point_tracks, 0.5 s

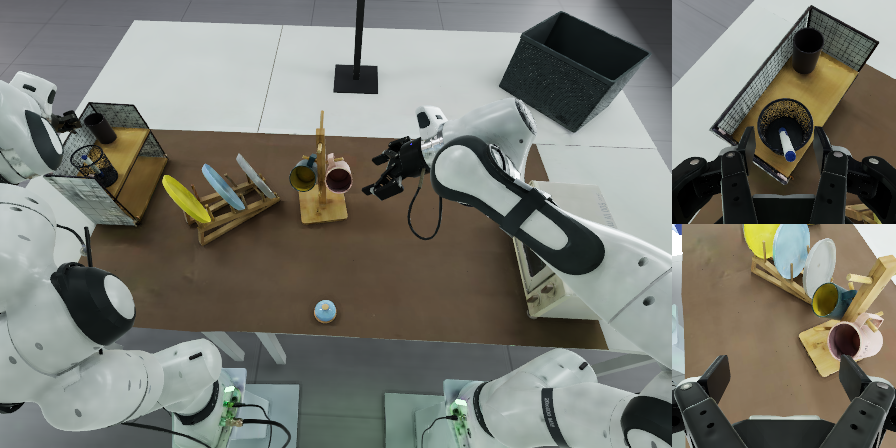R 76 -108 814, -67 19 71, 30 -81 50, 88. L -701 -230 896, -33 -6 94, 86 -44 27, 53. Camera 1020, 1 -53 -85
0: (412.1, 160.2, 0.728)
1: (363.0, 195.0, 0.787)
2: (374.7, 160.2, 0.841)
10: (38.1, 123.6, 0.783)
11: (75.3, 128.4, 0.906)
12: (44.5, 138.9, 0.886)

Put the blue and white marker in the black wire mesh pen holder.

done
